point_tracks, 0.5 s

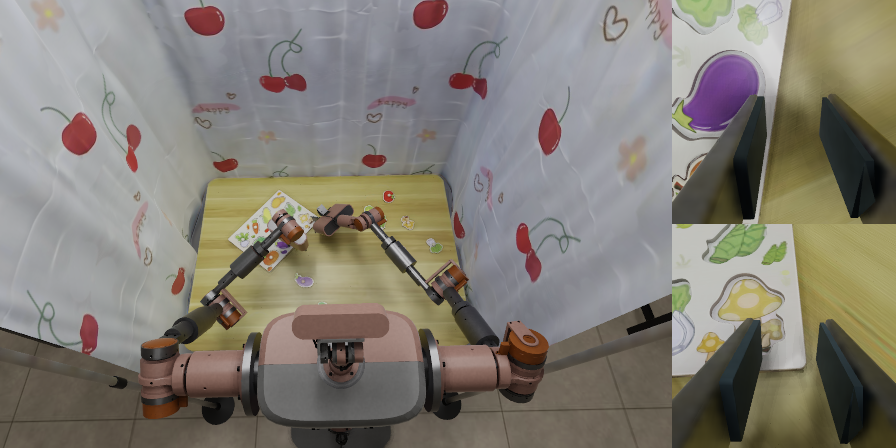R -73 -31 1542, -53 -11 84, 68 -65 34, 27. L -161 80 1476, 4 36 93, 88 44 -20, 26. Camera 1382, -1 -48 -88
0: (333.5, 219.2, 1.441)
1: (313.5, 220.1, 1.534)
2: (321.7, 212.5, 1.550)
10: (288.5, 234.8, 1.364)
11: (298.5, 247.9, 1.472)
12: (288.2, 242.5, 1.481)

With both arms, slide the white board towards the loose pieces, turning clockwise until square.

0: (333.5, 219.1, 1.441)
1: (313.5, 220.1, 1.534)
2: (321.7, 212.5, 1.550)
10: (288.1, 229.4, 1.391)
11: (296.3, 247.3, 1.490)
12: (287.4, 240.6, 1.504)
